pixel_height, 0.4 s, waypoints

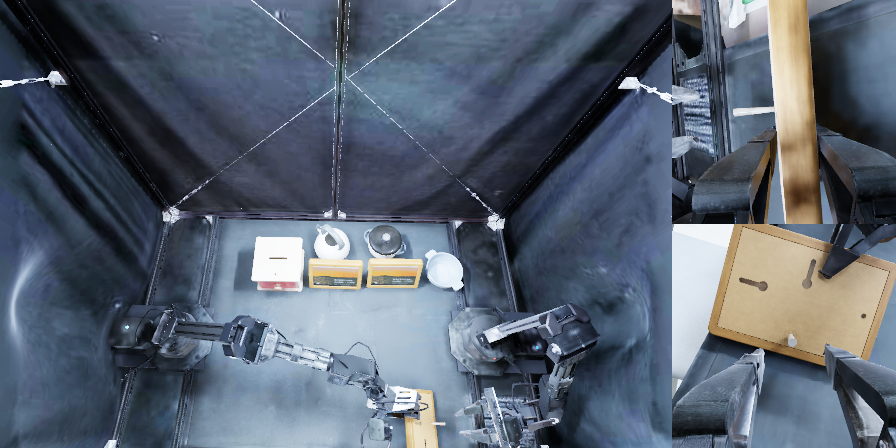R 365 1145 -19, -92 38 -11, -21 -23 95, 39. L 235 1158 -1, 61 65 -45, -72 70 3, 22. Camera 1235, 2 89 45, 100 -2 0

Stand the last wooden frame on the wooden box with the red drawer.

R464423105499501500501 L397403106501500526487
